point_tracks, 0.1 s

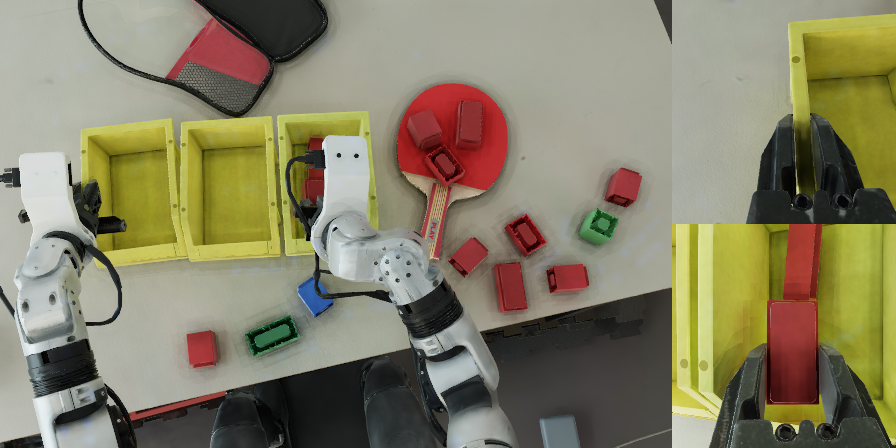R -23 -23 820, -26 -32 91, 96 0 28, 31. L -314 -47 806, -8 -62 78, 100 -10 2, 11. Camera 838, 0 -26 -96
0: (343.5, 237.2, 0.711)
1: (298.3, 205.8, 0.813)
2: (337.0, 206.1, 0.827)
10: (63.1, 247.9, 0.712)
11: (100.1, 185.4, 0.807)
12: (75.3, 187.8, 0.806)

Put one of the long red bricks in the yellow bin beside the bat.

0: (343.9, 240.5, 0.722)
1: (311.7, 209.9, 0.830)
2: (326.6, 210.1, 0.835)
10: (63.0, 247.9, 0.712)
11: (95.6, 185.8, 0.807)
12: (79.7, 187.3, 0.806)
